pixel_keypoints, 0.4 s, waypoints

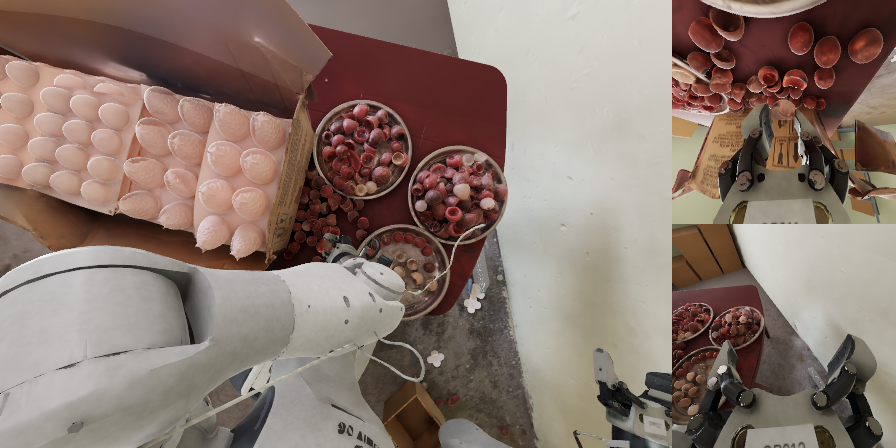R 501 222 415, 28 -92 26, 95 30 3, 126. L -15 56 616, -28 -25 93, -43 90 11, 30. Camera 704, 0 4 -100

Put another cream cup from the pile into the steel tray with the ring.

L560615509545591520552570517
